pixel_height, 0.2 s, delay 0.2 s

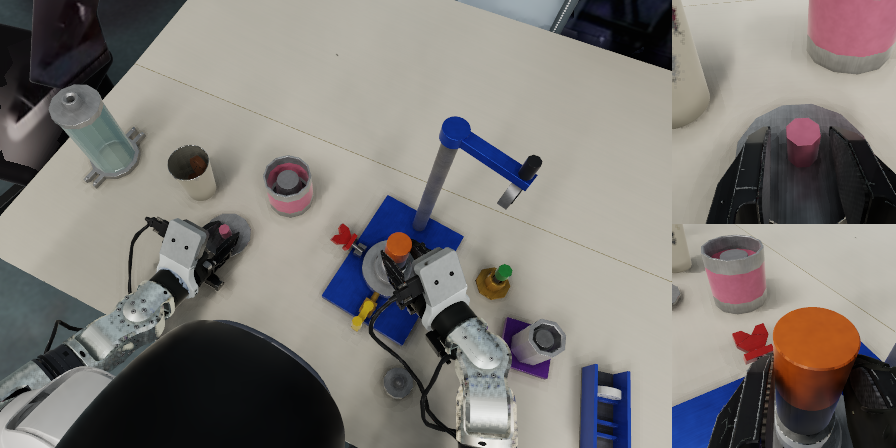R 81 606 227, -48 26 84, 87 -1 50, 32. L -166 677 283, 47 34 81, 86 2 -51, 30. Camera 697, 0 92 40, 100 0 0

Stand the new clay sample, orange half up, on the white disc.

R398253089499500500497 L225232020499499499499
